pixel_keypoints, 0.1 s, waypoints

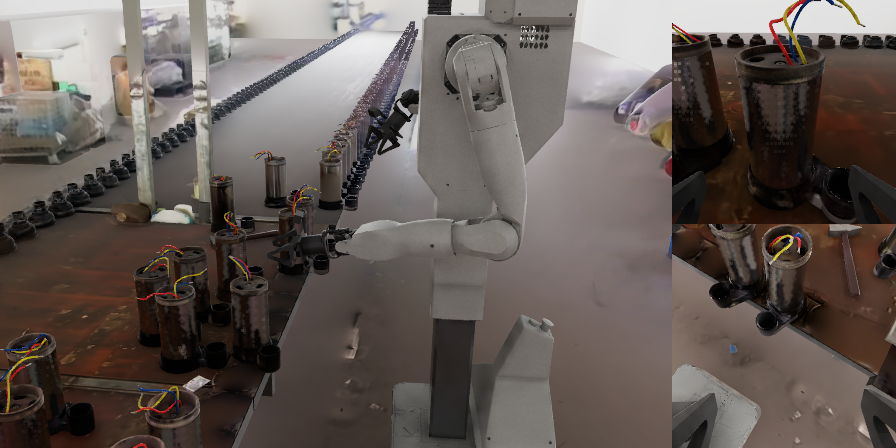R 130 -260 2261, -63 77 -3, -43 -32 84, 88. L -180 73 1912, -98 11 14, 10 -34 94, 88. Base. Camera 879, 0 -94 -34

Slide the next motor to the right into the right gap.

R560347500546394498529381502 L473541503437535505429558502 B500500500
